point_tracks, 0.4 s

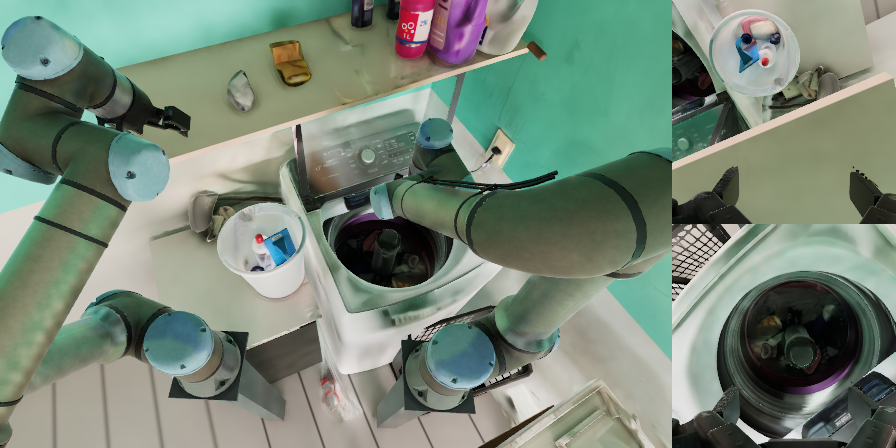R 229 -66 1090, 3 43 90, -95 -26 15, 88. L -350 -190 756, 3 7 100, -100 -5 3, 88. Camera 603, -1 -53 -85
0: (421.3, 179.8, 0.981)
1: (432.2, 206.3, 1.082)
2: (396.1, 197.0, 1.098)
10: (129.7, 108.0, 0.636)
11: (138.1, 129.4, 0.757)
12: (190.1, 131.5, 0.754)

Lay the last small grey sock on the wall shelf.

0: (420.1, 179.0, 1.132)
1: (428.9, 204.9, 1.228)
2: (398.4, 193.3, 1.251)
